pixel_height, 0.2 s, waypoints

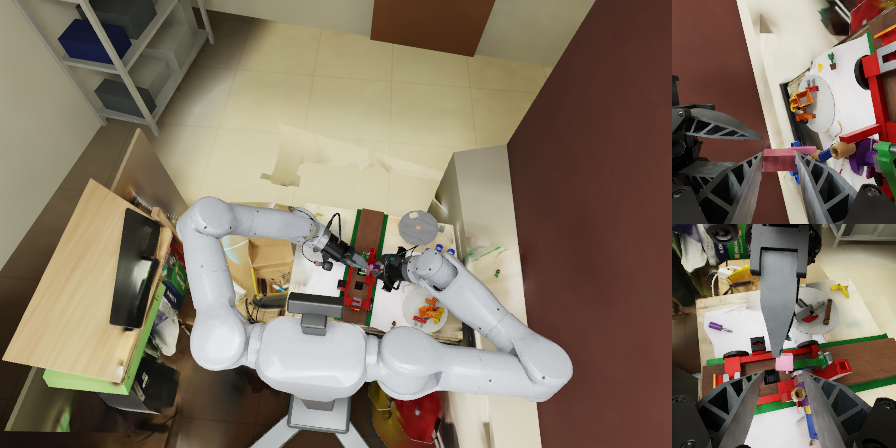R 148 1131 458, -53 77 34, 41 -11 90, 30. L 118 1145 473, 84 41 -35, -33 90 27, 25. Camera 1355, 2 88 48, 100 -2 0

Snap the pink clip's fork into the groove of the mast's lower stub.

R375269219501500500501 L366265210500499499475
